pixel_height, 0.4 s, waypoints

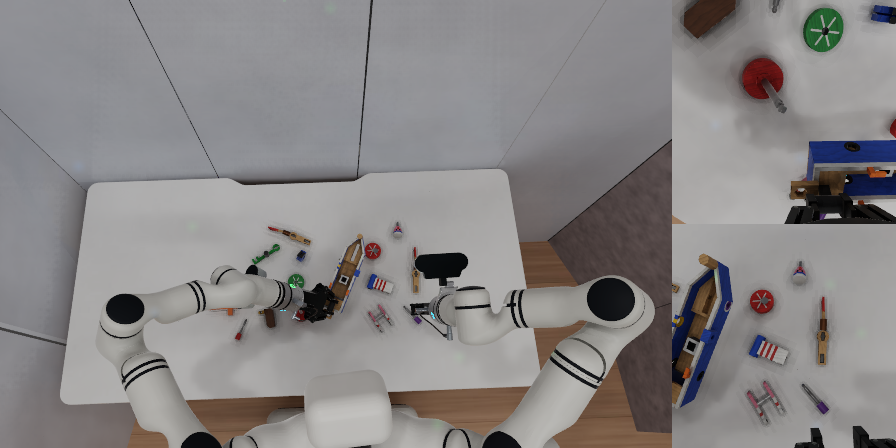R 199 1145 219, -5 98 19, 100 3 8, 30. L -13 1225 238, 57 82 2, 37 -28 88, 24. Camera 1350, 0 94 34, 100 0 0

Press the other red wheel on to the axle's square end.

R426308205500500500499 L315307143534536496483
